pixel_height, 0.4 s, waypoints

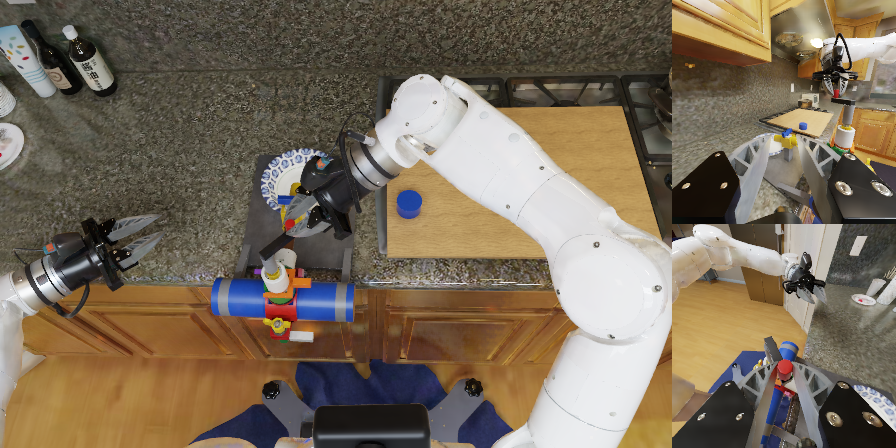R -122 728 404, -75 62 -23, -30 0 95, 15. L -367 775 439, 85 4 53, 53 -1 -85, 33. Camera 1031, -6 87 49, 100 7 0

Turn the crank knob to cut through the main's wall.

R291227303500500500520 L158226256500500500501
